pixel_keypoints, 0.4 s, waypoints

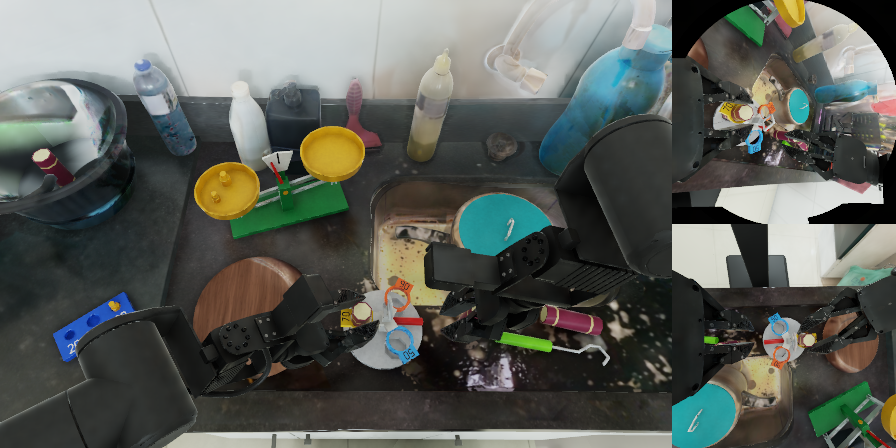R 173 141 615, -26 46 85, 8 -87 49, 24. L 43 140 636, 72 -5 69, 46 77 -43, 41. Camera 691, 0 -50 -87

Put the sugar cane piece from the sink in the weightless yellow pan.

R678604475630680467627607493 L462662482534662482513608486
